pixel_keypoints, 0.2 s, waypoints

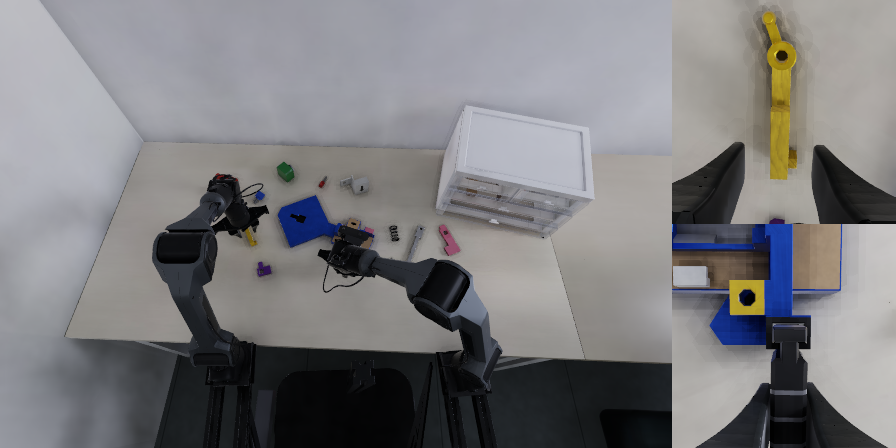R 37 121 999, 11 23 97, 92 34 -18, 16. L -271 20 1047, 1 46 89, 90 -38 19, 37. Camera 992, -1 -46 -89

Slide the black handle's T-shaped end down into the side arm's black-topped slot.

R510557515509563511516567514 L401481500419506499403514501
